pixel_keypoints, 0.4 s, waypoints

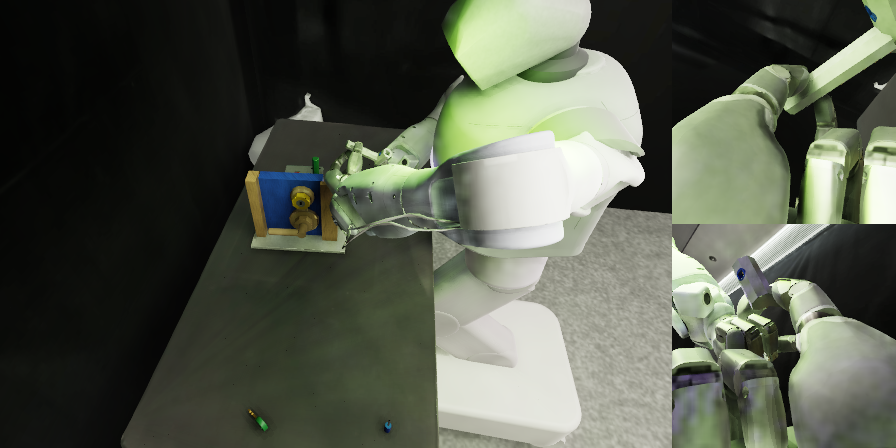R 113 -139 937, 3 -31 -95, 11 -94 31, 42, tips -54 -65 201, -52 -116 200, -29 -73 101, -9 -76 96, 11 -84 87. L 43 -170 877, 39 -77 50, -40 34 85, 15, tips -42 84 192, -43 108 193, -23 80 98, -2 81 92, 15 86 84. Camera 826, 0 -70 -72

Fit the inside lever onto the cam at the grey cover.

R539437473545421470547389468i500500500 L498445500517391493521384507t500500500i500500500m500500500
